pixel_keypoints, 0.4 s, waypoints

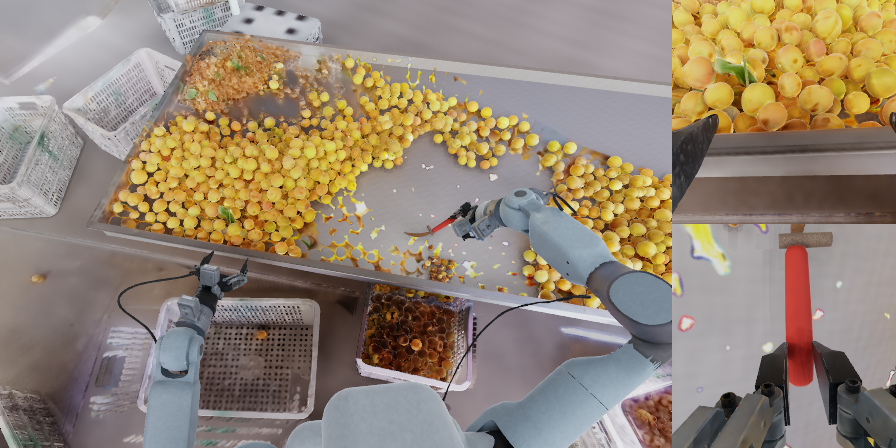R 363 -11 1187, -27 7 96, -55 -83 -10, 17. L -298 87 1073, 19 -67 72, 98 18 -9, 101. Camera 1492, -1 -50 -87

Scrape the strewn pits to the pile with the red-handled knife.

R648505498623498496620491494
